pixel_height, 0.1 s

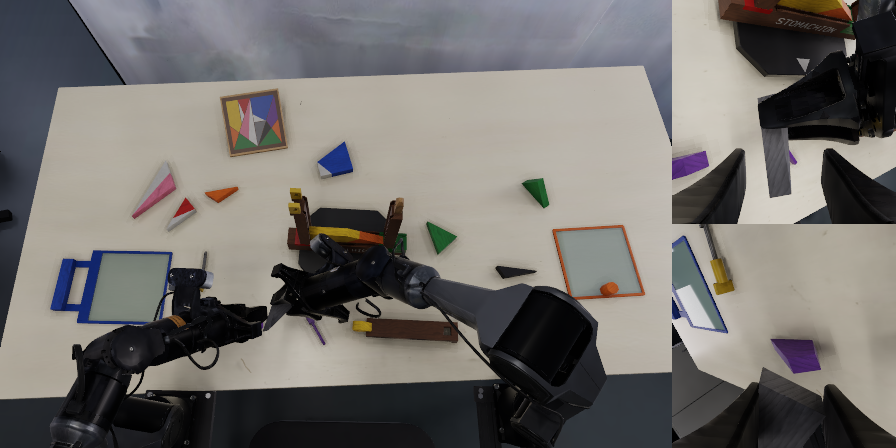R -97 812 177, -72 69 -6, 66 67 -34, 31. L -146 745 147, 55 74 39, 83 -52 -19, 39. Camera 907, -1 93 37, 100 1 0

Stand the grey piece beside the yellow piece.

R283302101499499502469 L255323139476492485495
